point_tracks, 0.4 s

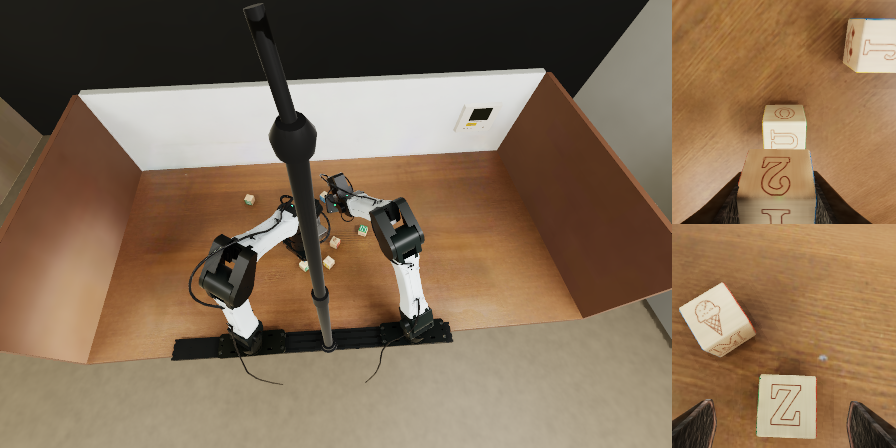R 6 -90 1154, -15 -12 98, 97 -20 12, 61. L -110 104 997, 0 51 86, 77 55 -33, 31. Camera 995, 0 -52 -86
0: (342.7, 202.4, 1.036)
1: (327.4, 202.9, 1.149)
2: (347.6, 198.9, 1.159)
10: (299.5, 238.1, 0.894)
11: (309.0, 259.4, 0.988)
12: (297.9, 250.5, 1.005)

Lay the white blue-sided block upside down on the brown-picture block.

0: (342.1, 205.2, 1.068)
1: (327.5, 205.4, 1.182)
2: (347.4, 201.7, 1.191)
10: (300.7, 242.5, 0.914)
11: (308.3, 262.6, 1.009)
12: (299.9, 255.7, 1.023)
